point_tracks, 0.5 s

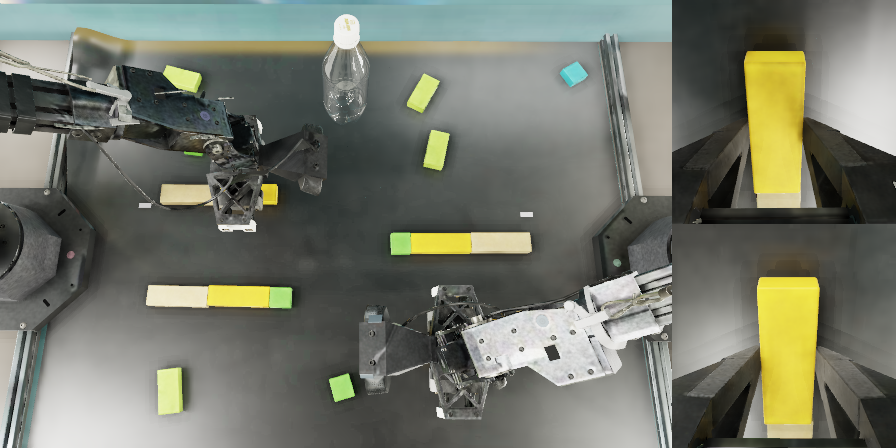R 144 169 661, 0 27 96, 1 -96 27, 27. L -126 -47 724, 2 27 96, -2 96 -27, 27. Camera 704, -1 -27 -96
0: (466.0, 348.0, 0.545)
1: (444.1, 368.6, 0.654)
2: (442.4, 332.3, 0.667)
10: (231.7, 159.9, 0.608)
11: (249.0, 207.2, 0.718)
12: (251.1, 176.9, 0.730)

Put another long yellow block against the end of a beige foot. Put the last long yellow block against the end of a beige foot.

0: (465.3, 348.1, 0.548)
1: (444.0, 364.3, 0.659)
2: (442.8, 336.0, 0.669)
10: (231.9, 160.6, 0.611)
11: (248.8, 204.2, 0.721)
12: (250.4, 181.0, 0.731)
